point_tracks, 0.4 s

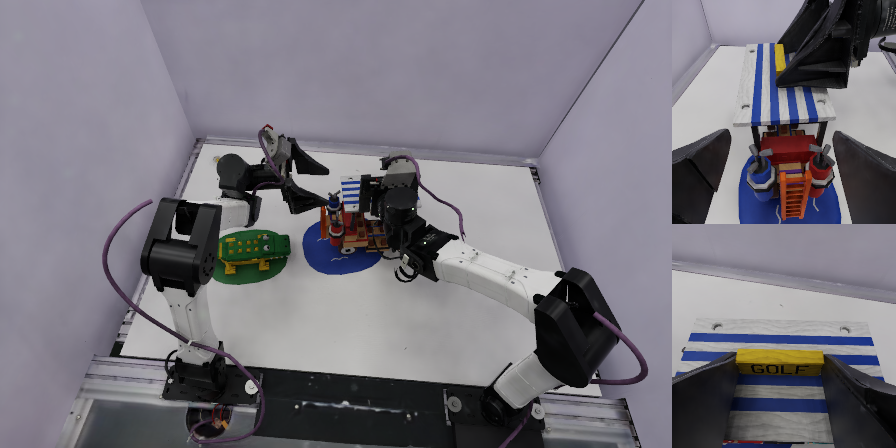R 104 -86 831, -9 -73 68, 100 -7 6, 66. L -29 -90 827, 100 -5 -4, 2 83 -55, 89. Camera 882, 3 -56 -83
0: (391.4, 224.5, 0.749)
1: (362.8, 187.6, 0.829)
2: (399.8, 185.3, 0.833)
10: (271.0, 186.9, 0.831)
11: (323.2, 203.6, 0.796)
12: (323.3, 166.4, 0.857)

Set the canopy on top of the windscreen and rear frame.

0: (392.0, 226.4, 0.742)
1: (371.8, 187.2, 0.819)
2: (391.3, 186.4, 0.823)
10: (271.0, 186.9, 0.831)
11: (323.2, 203.7, 0.796)
12: (323.3, 166.3, 0.857)
